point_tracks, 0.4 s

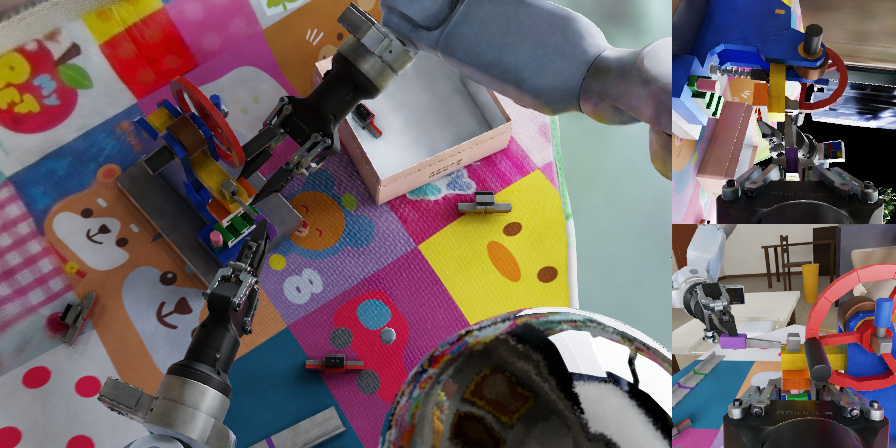R -103 -41 1088, -69 72 7, -65 -66 37, 30. L -81 7 1022, 33 -85 41, -7 -45 -89, 14. Camera 1113, 0 -39 -92
0: (318.9, 115.1, 1.079)
1: (262.4, 203.2, 1.079)
2: (236.2, 175.9, 1.098)
10: (222.2, 327.7, 0.973)
11: (260.7, 223.5, 1.006)
12: (265.0, 237.2, 1.037)

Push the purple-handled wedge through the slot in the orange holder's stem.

0: (318.9, 115.1, 1.079)
1: (254.5, 194.9, 1.085)
2: (244.0, 184.0, 1.092)
10: (216.0, 322.3, 0.976)
11: (255.5, 221.5, 1.016)
12: (258.0, 229.6, 1.034)
